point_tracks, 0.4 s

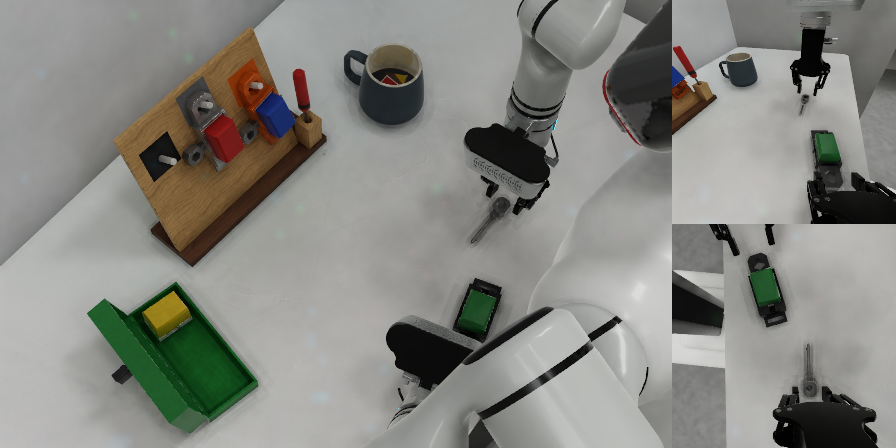R 221 -37 1219, 0 49 87, -78 -55 31, 35. L 147 152 1109, 28 -22 94, 92 34 -19, 45. Camera 1079, 0 -50 -87
0: (523.0, 142.8, 1.114)
1: (524.4, 206.8, 1.210)
2: (489.1, 184.2, 1.227)
10: (443.2, 391.6, 0.997)
11: (486.6, 362.8, 1.103)
12: (434.5, 342.3, 1.115)

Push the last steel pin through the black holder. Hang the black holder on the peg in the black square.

0: (520.9, 145.7, 1.121)
1: (522.7, 209.4, 1.217)
2: (487.1, 186.4, 1.234)
10: (444.8, 391.2, 1.005)
11: (487.7, 362.4, 1.111)
12: (436.2, 342.4, 1.123)
